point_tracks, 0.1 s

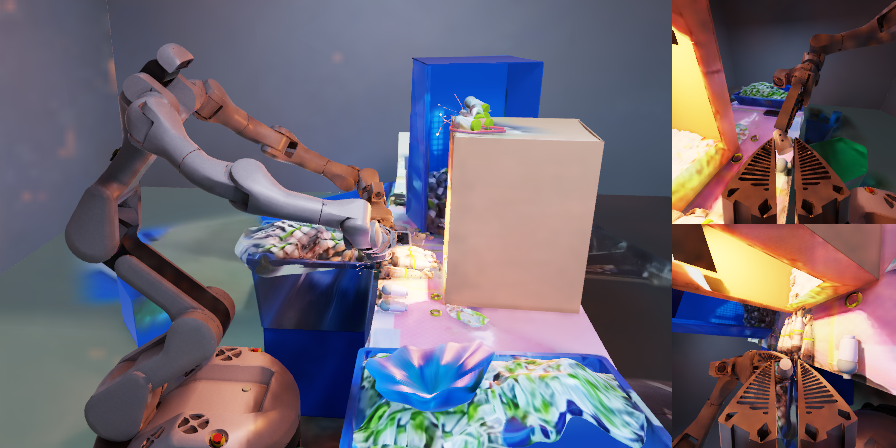R 152 64 1857, 25 11 96, 4 99 -12, 37. L 144 61 1894, 11 61 -78, -99 1 -13, 32. Camera 850, 0 -94 -34
0: (379.9, 242.6, 1.741)
1: (387.0, 236.2, 1.860)
2: (387.9, 255.6, 1.853)
10: (377.5, 220.1, 1.988)
11: (375.3, 244.5, 1.891)
12: (392.3, 244.2, 1.898)

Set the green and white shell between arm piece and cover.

0: (380.2, 243.1, 1.746)
1: (387.4, 236.7, 1.865)
2: (388.3, 256.1, 1.858)
10: (377.5, 220.1, 1.988)
11: (375.8, 244.5, 1.891)
12: (391.9, 244.2, 1.897)
